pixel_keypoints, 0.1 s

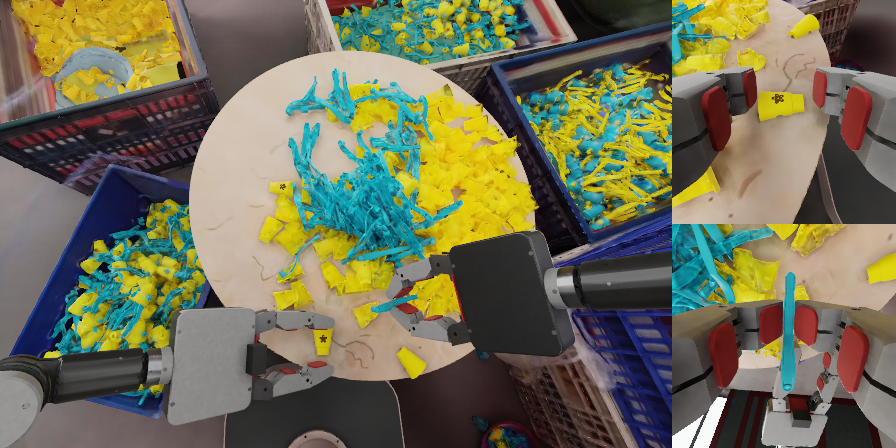R 106 139 582, -56 25 79, 17 97 -18, 11. L -20 224 597, 79 12 60, -4 99 -15, 66. Camera 668, 9 -28 -96

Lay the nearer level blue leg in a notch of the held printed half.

R614608500556604499560625501 L431691502489717501490642503
